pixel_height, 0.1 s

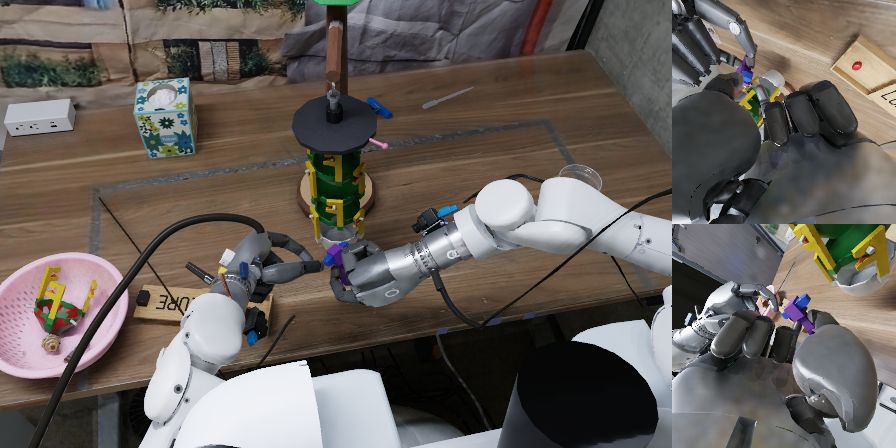R 11 797 552, -66 31 68, 71 -2 70, 10, tips -71 -144 230, -70 -164 231, -35 -137 137, -14 -139 133, 0 -145 126. L -33 760 531, 75 63 18, -54 43 72, 20, tips -78 143 214, -76 172 214, -43 145 119, -22 148 117, -5 154 112. Camera 968, 0 78 62, 100 0 0

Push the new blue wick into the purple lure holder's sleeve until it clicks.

R342266170500500500490t500500500i500500500l500500500 L311263210500500500503t501501500i500499500r500500500l500500500
